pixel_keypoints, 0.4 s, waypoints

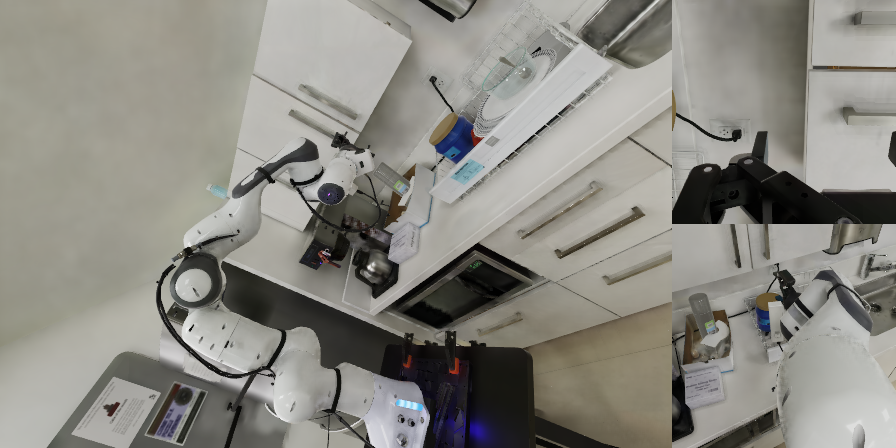R 76 -296 956, 27 -64 72, -87 -48 -11, 87. Camera 574, -89 -43 -16

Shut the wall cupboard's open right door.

done
